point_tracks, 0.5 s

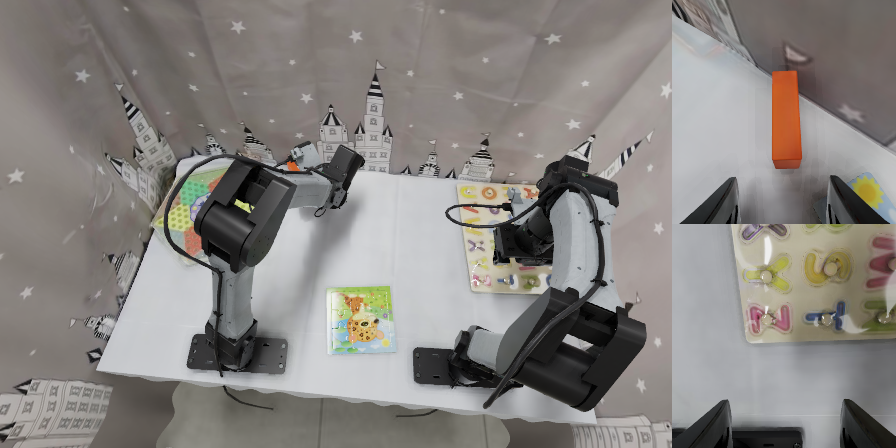R 344 71 747, 0 47 88, 100 5 -3, 54. L -82 -111 951, -42 -27 87, 85 -46 26, 44. Camera 827, 0 -47 -88
0: (539.3, 232.2, 0.641)
1: (491.8, 258.9, 0.748)
2: (529.8, 260.8, 0.746)
10: (321.6, 189.1, 0.847)
11: (314.1, 174.4, 0.959)
12: (292.0, 185.2, 0.943)

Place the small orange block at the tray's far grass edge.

0: (539.3, 232.2, 0.641)
1: (491.5, 258.9, 0.748)
2: (530.1, 260.8, 0.745)
10: (314.4, 181.2, 0.881)
11: (307.2, 168.3, 0.992)
12: (287.2, 178.0, 0.977)
